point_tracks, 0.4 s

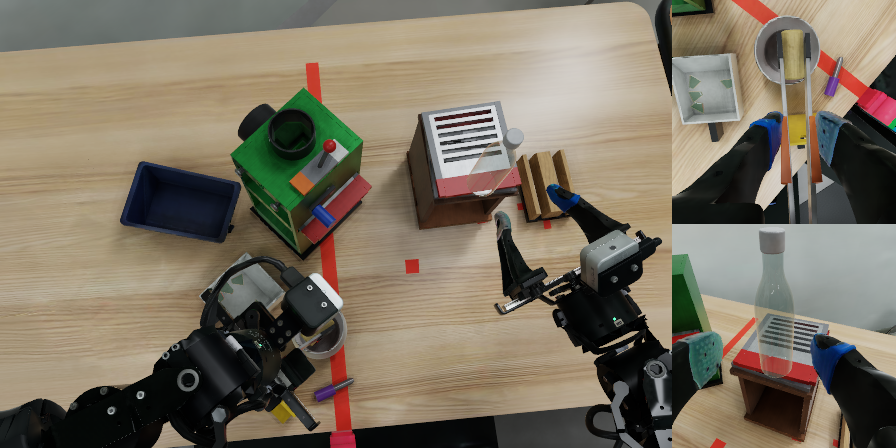R 198 -21 609, -44 -84 31, 90 -43 11, 56. L -54 135 641, 24 8 97, 65 72 -22, 21. Camera 813, 0 -26 -96
0: (594.5, 306.4, 0.572)
1: (495.6, 219.5, 0.605)
2: (558.7, 188.1, 0.614)
10: (243.5, 364.0, 0.525)
11: (298.6, 362.5, 0.637)
12: (274.4, 333.4, 0.646)

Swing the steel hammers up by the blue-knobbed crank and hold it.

0: (594.5, 306.4, 0.572)
1: (495.4, 219.7, 0.606)
2: (558.9, 188.1, 0.614)
10: (248.2, 358.2, 0.524)
11: (293.2, 348.9, 0.639)
12: (281.2, 335.0, 0.643)
